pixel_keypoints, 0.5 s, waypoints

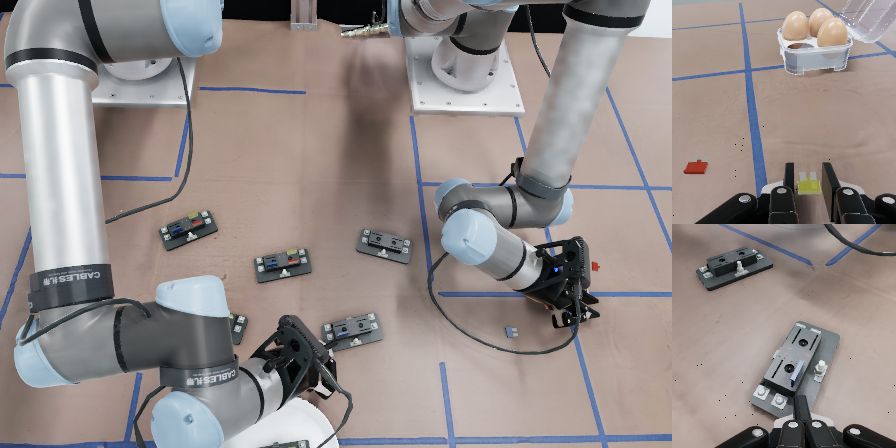R -10 200 783, 51 -7 86, 66 67 -34, 0. L 443 144 842, 82 42 39, -21 85 -49, 22. Camera 798, 6 -50 -86

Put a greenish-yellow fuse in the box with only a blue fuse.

R450720500489675501499693499 L706590508750641510748613507
